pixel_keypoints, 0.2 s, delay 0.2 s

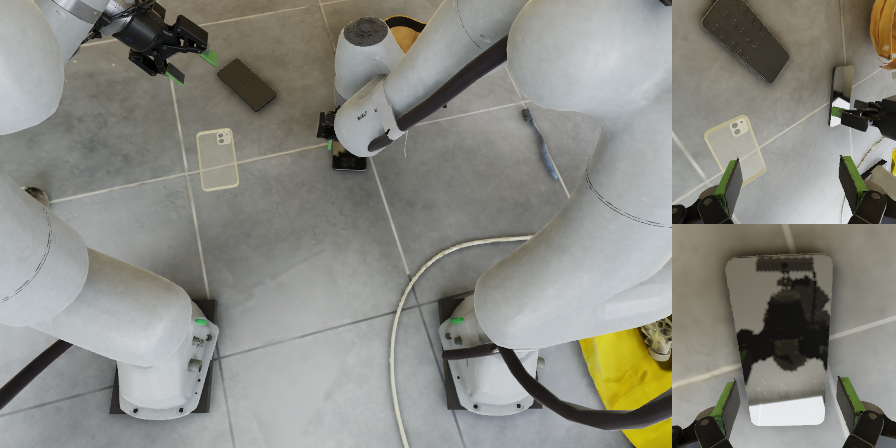R 33 -175 1031, -4 35 93, 100 4 2, 88. L -261 -294 886, 54 29 79, 84 -20 -50, 88. Camera 920, 4 -35 -94

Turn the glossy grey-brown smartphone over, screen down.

R518341511490385510538389510 L311214500385256500346286500
